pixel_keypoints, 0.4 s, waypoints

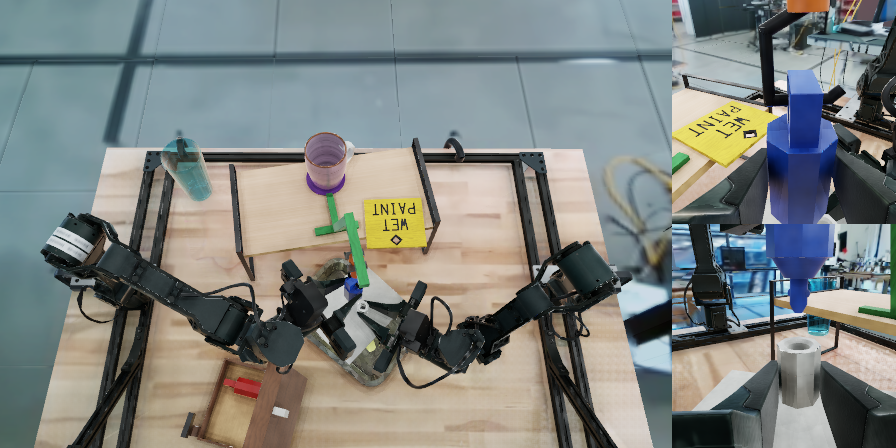R 57 163 938, -87 -44 22, 49 -79 36, 21. L 24 115 859, 79 -45 41, 60 72 -36, 32. Camera 1072, -1 -43 -91

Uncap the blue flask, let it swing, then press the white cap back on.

R596682495535644498542626493 L457654500521612502507586498
